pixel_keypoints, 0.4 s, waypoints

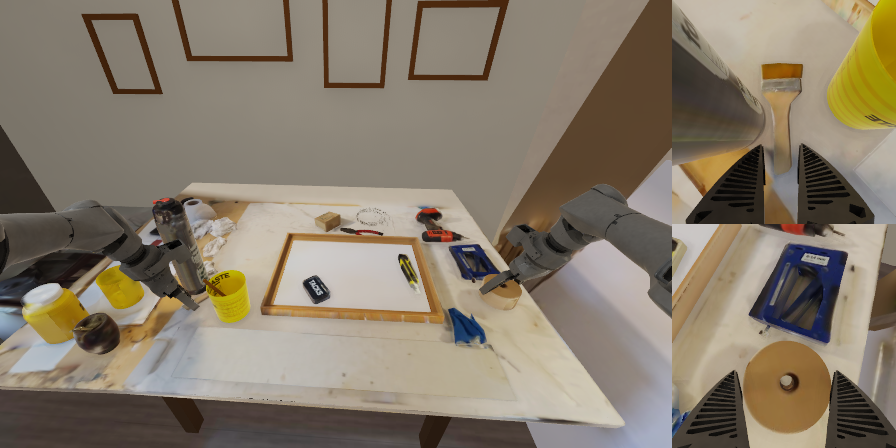R 510 193 840, -9 61 78, 96 -16 24, 119. L -442 234 824, 16 67 73, 74 41 -54, 45. Base. Camera 661, 0 -84 -54

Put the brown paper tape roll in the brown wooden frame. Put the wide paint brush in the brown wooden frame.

R688565502647600504680586500 L331584500359623503352607497 B500500500
